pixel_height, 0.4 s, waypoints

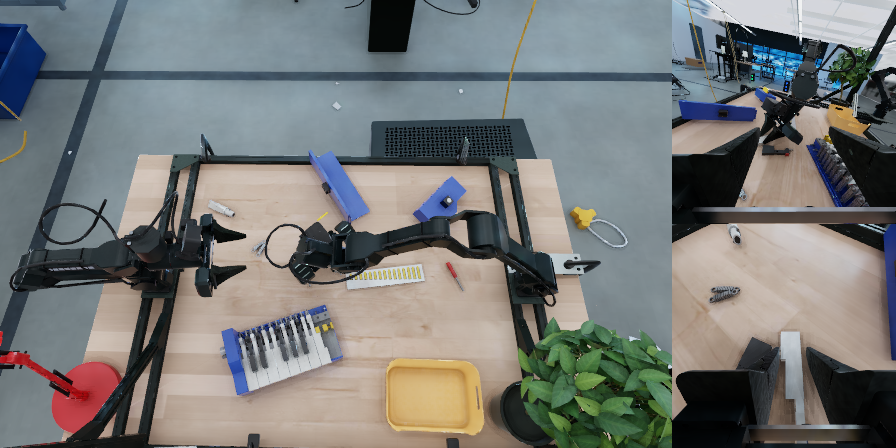R -73 995 390, -43 76 48, 75 1 67, 31. L -224 840 321, 99 13 11, 14 -22 -97, 80. Camera 1013, -1 91 42, 100 2 0

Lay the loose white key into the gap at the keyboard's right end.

R313248013500500500499 L241252172500500500500
